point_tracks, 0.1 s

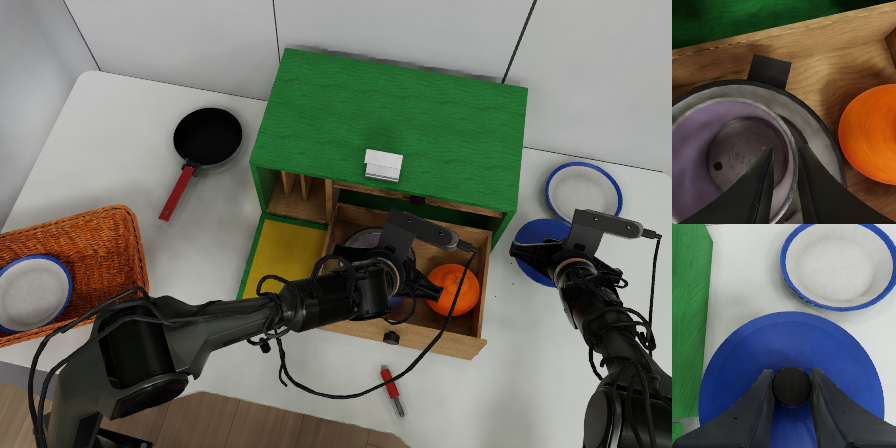R 359 38 970, 17 -27 95, 96 26 -9, 22. L 92 62 916, 27 -6 96, 90 38 -22, 14. Camera 990, 0 -42 -91
0: (572.0, 273.0, 0.856)
1: (543.8, 244.0, 0.972)
2: (569.4, 250.8, 0.968)
10: (380.4, 276.2, 0.801)
11: (405.8, 269.0, 0.912)
12: (385.6, 260.2, 0.920)

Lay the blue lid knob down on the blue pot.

0: (575.6, 285.1, 0.805)
1: (554.5, 262.8, 0.922)
2: (566.5, 268.7, 0.920)
10: (376.8, 267.4, 0.758)
11: (404.2, 261.3, 0.869)
12: (382.8, 252.1, 0.877)
